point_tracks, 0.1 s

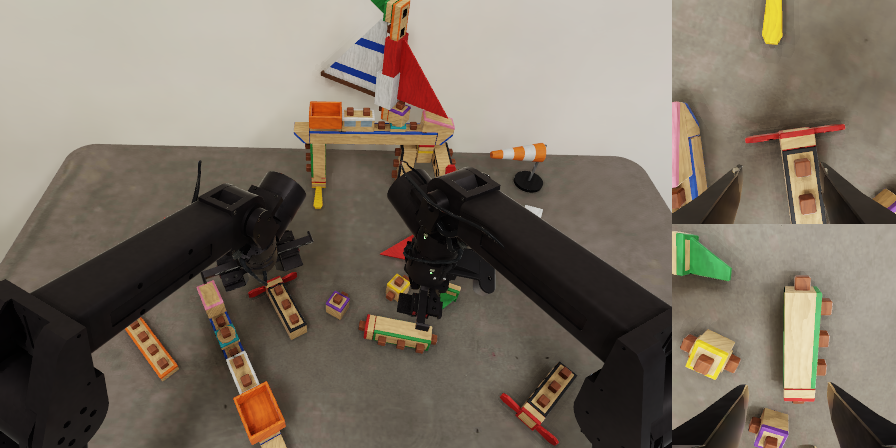R 121 117 693, -6 61 79, -21 76 -61, 47. L -123 77 738, -10 34 94, 93 -31 21, 47. Camera 716, 1 -65 -76
0: (431.0, 256.4, 0.599)
1: (415.8, 281.0, 0.714)
2: (411.2, 318.0, 0.673)
10: (256.9, 250.1, 0.626)
11: (280.8, 263.9, 0.745)
12: (242.3, 277.2, 0.731)

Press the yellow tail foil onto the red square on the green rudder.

0: (417.3, 262.6, 0.609)
1: (406.5, 288.8, 0.722)
2: (401.7, 324.9, 0.680)
10: (251.2, 234.0, 0.651)
11: (274.7, 247.9, 0.772)
12: (237.5, 259.6, 0.758)
